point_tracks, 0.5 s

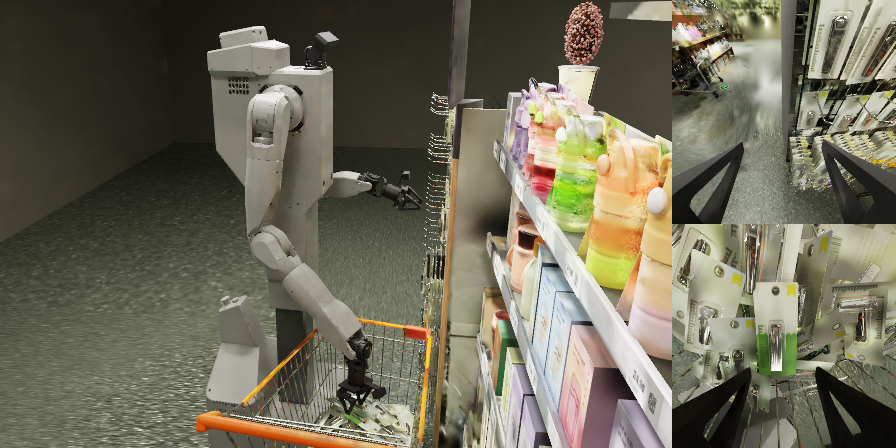R 59 590 1913, -5 96 28, -61 19 -77, 71. L 327 -79 2337, 92 39 -9, -23 33 -92, 89. Base. Camera 1764, 0 -94 -34
0: (356.5, 373.5, 1.879)
1: (362.4, 400.4, 1.949)
2: (345.8, 412.6, 1.878)
10: (390.6, 192.4, 2.348)
11: (417.3, 208.1, 2.287)
12: (420.1, 200.0, 2.387)
base: (0.000, 0.000, 0.000)

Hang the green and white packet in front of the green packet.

0: (357.0, 376.1, 1.884)
1: (361.5, 401.7, 1.958)
2: (345.1, 414.4, 1.887)
10: (390.6, 192.4, 2.348)
11: (417.3, 208.2, 2.287)
12: (420.1, 200.0, 2.387)
